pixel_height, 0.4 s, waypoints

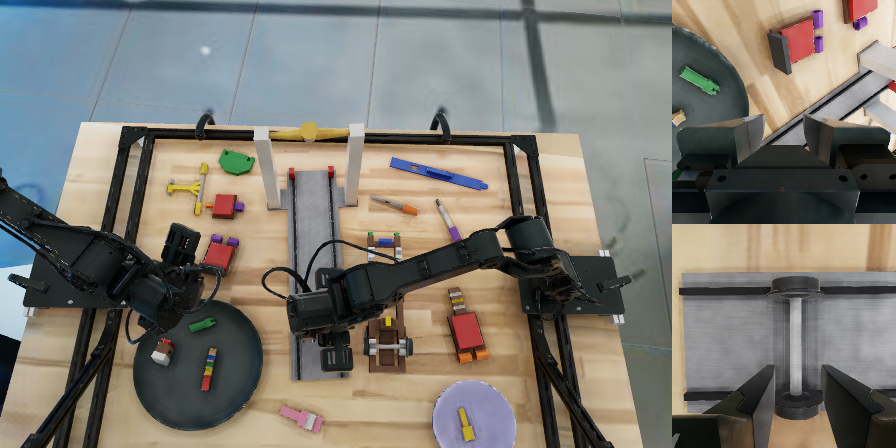R 0 963 207, -26 96 -1, -5 0 100, 24. L -245 882 281, 36 88 31, 33 -43 84, 34. Camera 1037, 2 92 40, 100 -2 0

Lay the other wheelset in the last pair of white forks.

R319331035500499500501 L192277155500500500499
